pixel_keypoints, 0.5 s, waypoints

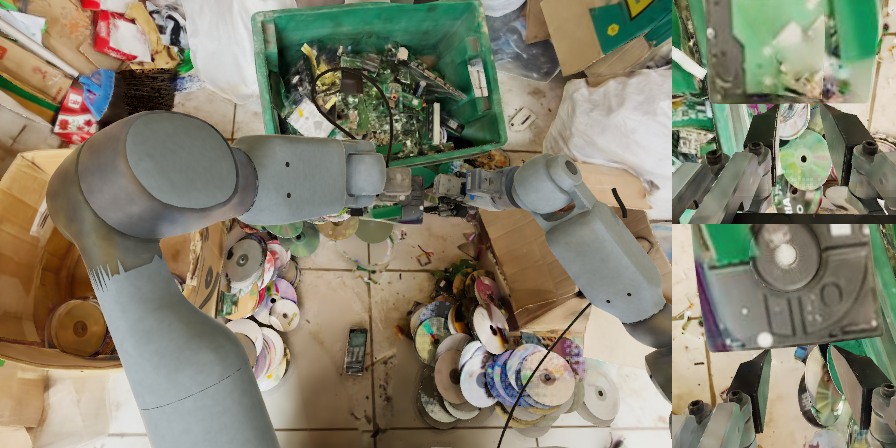R 202 -55 985, -47 3 88, 10 -99 9, 41. L 46 -53 946, 6 7 100, 1 100 -7, 26. Camera 1158, 9 -37 -92

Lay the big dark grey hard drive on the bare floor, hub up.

R605490530567525519569482528 L521489551527520539527494543
